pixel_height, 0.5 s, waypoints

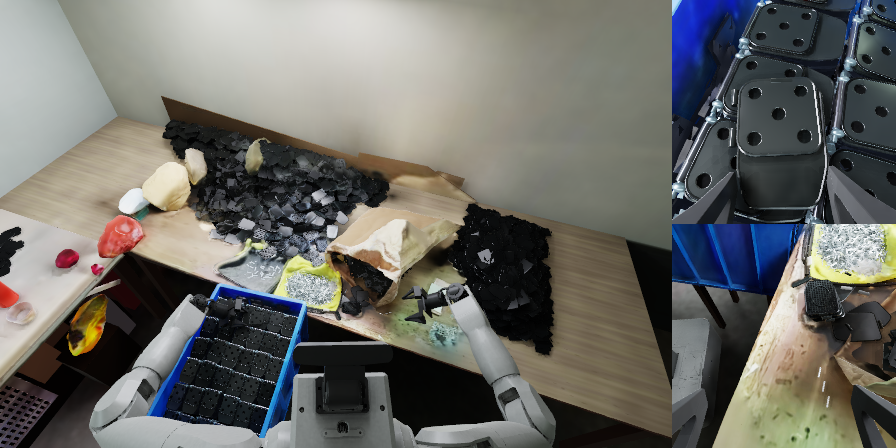R 314 1215 609, -81 59 1, 3 3 100, 89. L -345 1305 601, 72 70 7, 6 4 -100, 55. Camera 1389, 2 76 65, 100 -3 0

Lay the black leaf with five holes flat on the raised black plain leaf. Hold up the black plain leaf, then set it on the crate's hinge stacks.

R406308174500500500501 L244318085500500500519
